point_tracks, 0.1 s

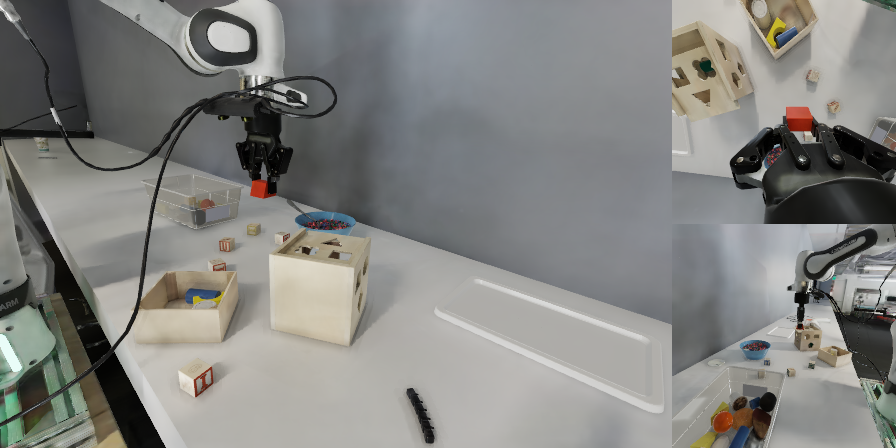R -156 -80 714, -5 95 31, -86 -20 47, 40. Camera 357, 4 -95 -32
0: (263.4, 129.8, 0.677)
1: (275.0, 189.2, 0.700)
2: (254.2, 185.1, 0.728)

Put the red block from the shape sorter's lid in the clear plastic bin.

0: (252.2, 130.4, 0.708)
1: (257.4, 185.9, 0.741)
2: (251.0, 184.6, 0.751)
